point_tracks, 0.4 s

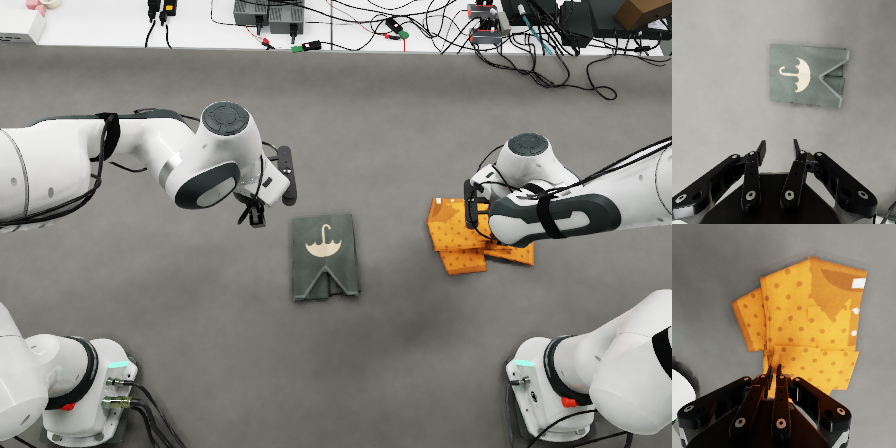R 412 35 1043, 16 53 84, 11 -85 51, 10. L -179 -29 937, -3 38 92, 18 91 -37, 50. Camera 1023, 3 -39 -92
0: (503.9, 212.0, 0.942)
1: (495.5, 242.7, 1.035)
2: (494.4, 232.4, 1.051)
10: (250.5, 187.4, 0.826)
11: (260.7, 225.2, 0.924)
12: (257.6, 198.3, 0.950)

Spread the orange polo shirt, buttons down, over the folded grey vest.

0: (477.7, 190.2, 0.975)
1: (471.3, 221.7, 1.068)
2: (472.4, 215.7, 1.078)
10: (250.5, 187.4, 0.826)
11: (260.7, 225.1, 0.924)
12: (257.5, 198.3, 0.950)
